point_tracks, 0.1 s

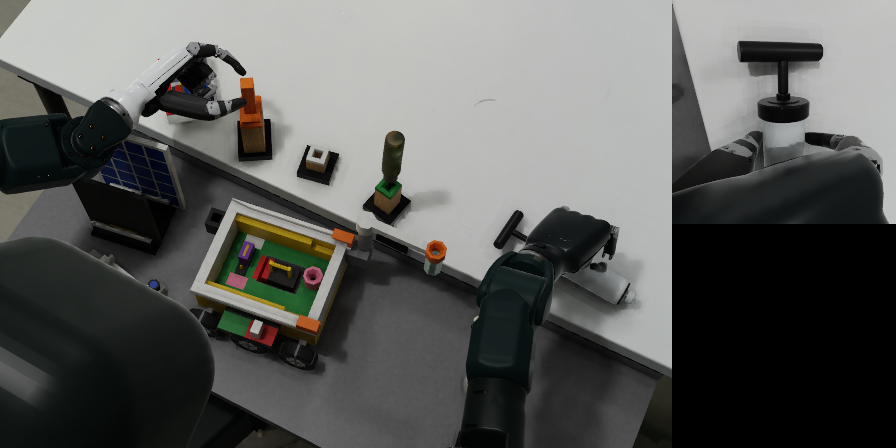R 292 42 1306, 3 21 98, 54 -82 16, 36, tips -24 95 168, -30 153 193, -35 84 132, -58 91 125, -76 101 110. L -124 -179 1285, 100 0 10, -5 -90 44, 38, tips 34 78 176, 42 153 193, 45 88 133, 67 94 123, 84 103 107. Camera 1214, 0 -44 -90
0: (574.3, 238.2, 1.188)
1: (544.7, 273.1, 1.301)
2: (565.9, 238.4, 1.310)
3: (-0.024, 0.095, 0.168)
4: (-0.030, 0.153, 0.193)
5: (-0.035, 0.084, 0.132)
6: (-0.058, 0.091, 0.125)
7: (-0.076, 0.101, 0.110)
10: (148.3, 86.2, 1.273)
11: (241.1, 68.8, 1.298)
12: (241.2, 105.8, 1.272)
13: (0.034, 0.078, 0.176)
14: (0.042, 0.153, 0.193)
15: (0.045, 0.088, 0.133)
16: (0.067, 0.094, 0.123)
17: (0.084, 0.103, 0.107)

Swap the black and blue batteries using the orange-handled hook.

0: (572.4, 240.3, 1.190)
1: (550.2, 263.5, 1.305)
2: (557.8, 251.1, 1.309)
10: (154.9, 85.8, 1.273)
11: (247.4, 65.8, 1.299)
12: (248.0, 107.3, 1.271)
13: (0.035, 0.079, 0.176)
